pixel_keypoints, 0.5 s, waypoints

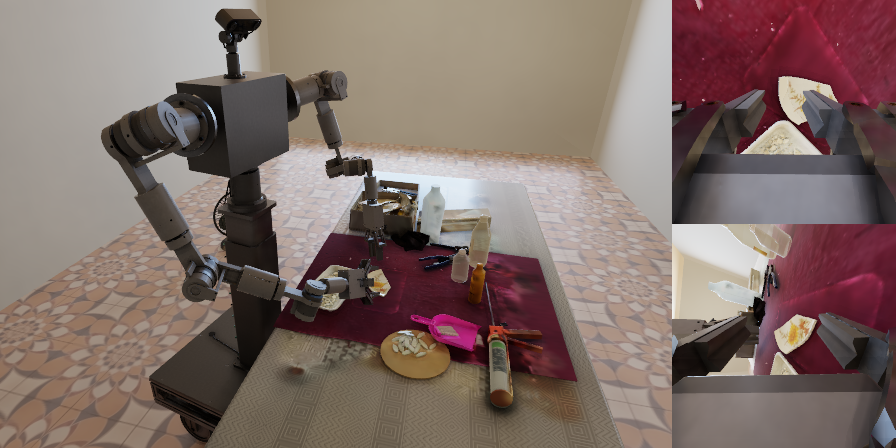R 140 196 1469, 57 6 82, 5 99 -10, 74. L 155 121 1651, 9 97 22, 39 17 -90, 43. Base. Camera 910, 0 -90 -44

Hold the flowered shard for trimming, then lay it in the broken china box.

R520583514537558513538598516 L537502500545550497535543503 B500500500
